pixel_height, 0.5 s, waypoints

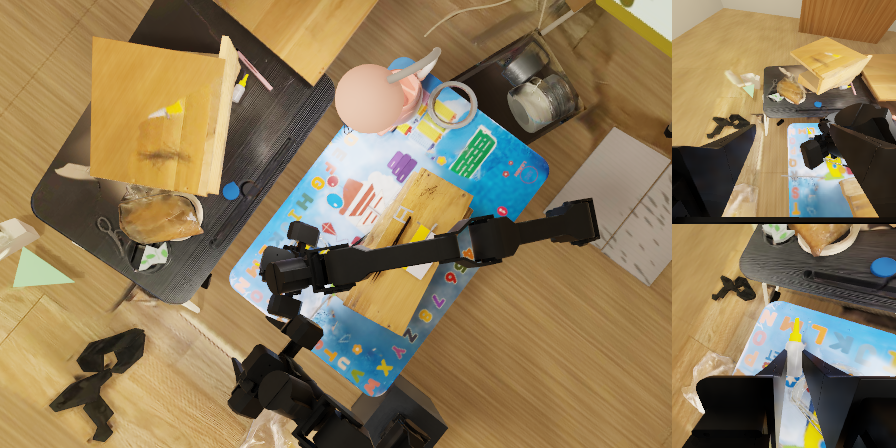R -124 1436 -43, -55 84 -5, 23 21 95, 13. L -142 1203 -154, -59 64 49, 63 -2 78, 86. Camera 1485, 0 100 4, 100 0 0

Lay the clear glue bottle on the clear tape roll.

R300261092487485516495 L254342282
